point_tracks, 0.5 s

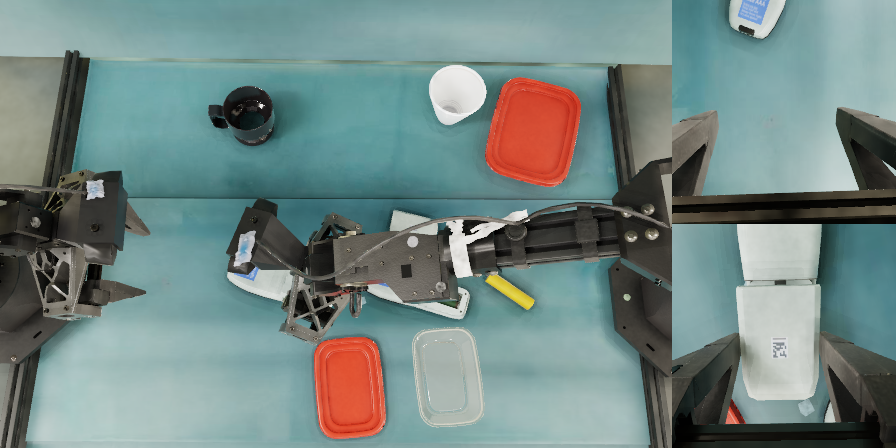R -36 83 785, -25 21 94, 35 -89 29, 44. L -230 44 695, 46 25 85, 2 96 -29, 66. Camera 835, 0 -29 -96
0: (331.0, 274.9, 0.672)
1: (299.7, 309.2, 0.776)
2: (317.2, 264.4, 0.794)
10: (49.3, 238.0, 0.593)
11: (136.2, 298.2, 0.683)
12: (141.8, 226.4, 0.708)

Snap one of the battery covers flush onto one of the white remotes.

0: (331.1, 279.3, 0.689)
1: (308.4, 296.6, 0.800)
2: (313.7, 282.8, 0.805)
10: (49.0, 238.0, 0.593)
11: (136.0, 298.3, 0.683)
12: (141.7, 226.1, 0.708)
